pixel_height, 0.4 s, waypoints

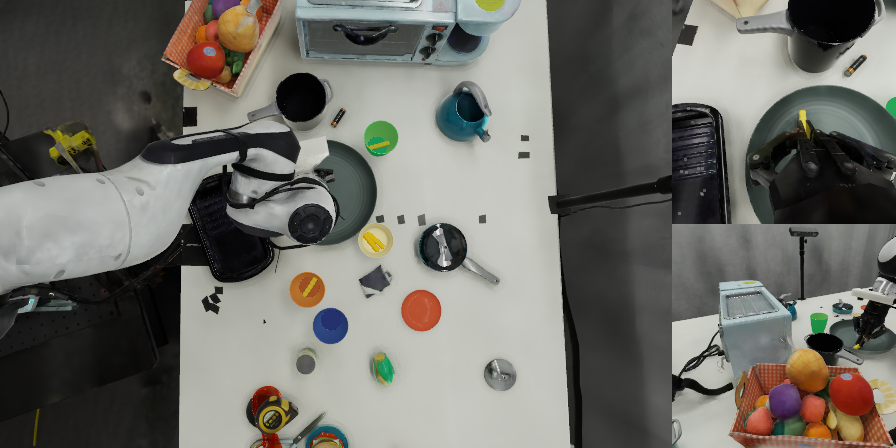R -71 908 185, -10 90 42, 98 0 22, 9. Camera 938, 0 100 7, 100 0 0

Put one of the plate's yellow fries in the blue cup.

R306184065493498498491
